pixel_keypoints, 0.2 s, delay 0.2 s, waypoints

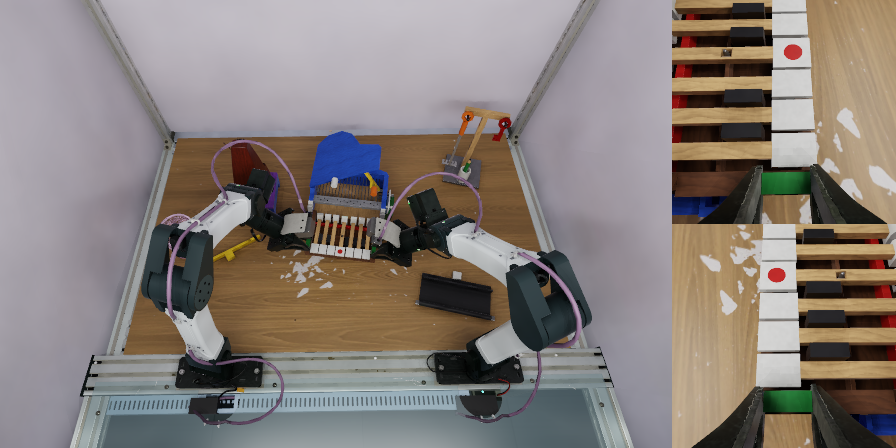R 100 68 959, -71 27 65, 13 -86 49, 24. L -77 48 974, 71 43 55, -13 86 -50, 24. Camera 968, -1 -50 -87

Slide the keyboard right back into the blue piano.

R579518506540546510541527506 L434494502470534506473515502
